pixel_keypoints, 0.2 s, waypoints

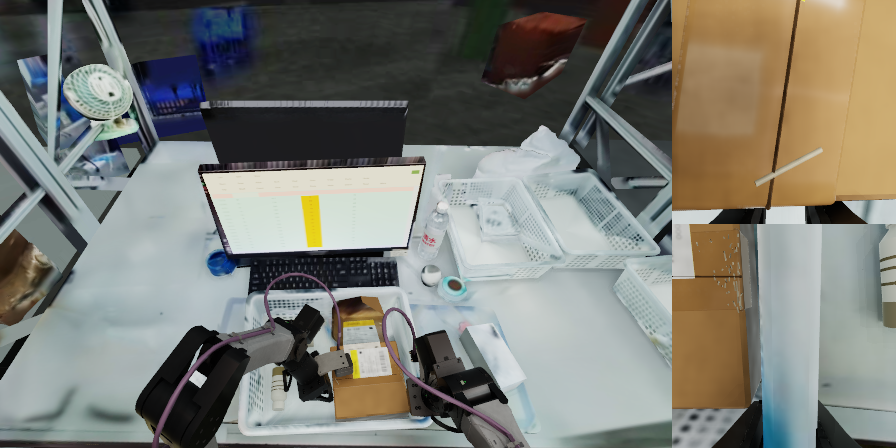R 188 368 718, -2 48 88, 100 -3 5, 18. L -20 401 795, 47 76 45, 23 38 -89, 17. Camera 880, 0 -68 -73

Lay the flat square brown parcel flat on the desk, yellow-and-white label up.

R604754500583757501592756499 L467709501497764492494749486
